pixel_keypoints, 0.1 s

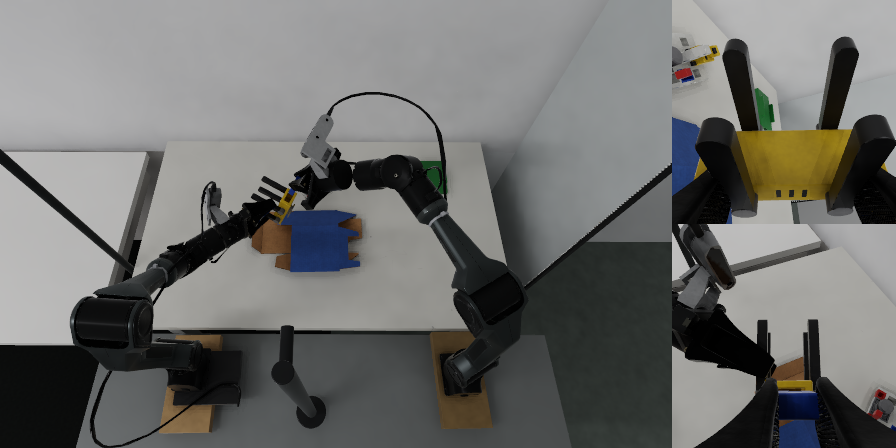R -77 -88 845, -74 3 67, 38 -81 45, 23. L -163 -29 946, 75 -48 46, 31 -35 -88, 68. Camera 1014, 0 -48 -88

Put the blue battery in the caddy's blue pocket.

R509406512466421521473405512 L387519500433473513429488488
